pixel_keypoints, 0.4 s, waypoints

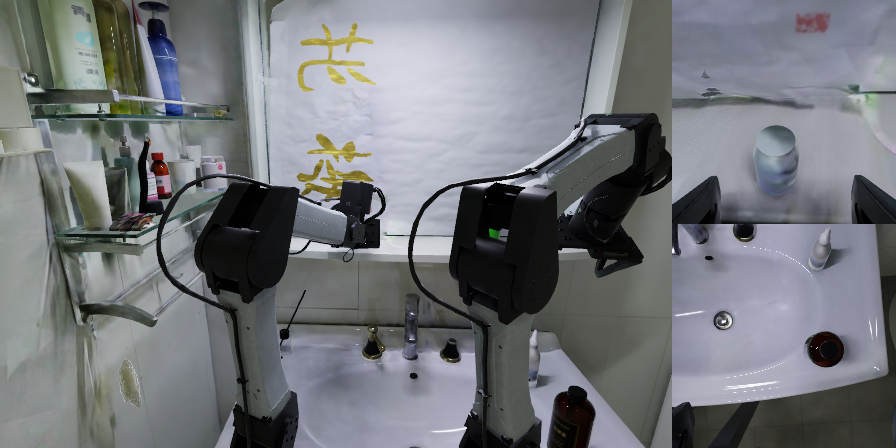R 390 74 615, 6 72 69, 99 4 -12, 98. L 50 23 894, 9 4 99, 100 1 -10, 65. Camera 665, -1 -96 -28

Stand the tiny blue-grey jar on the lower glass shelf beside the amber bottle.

R761487500693563500767568500 L518514565535512557506512556
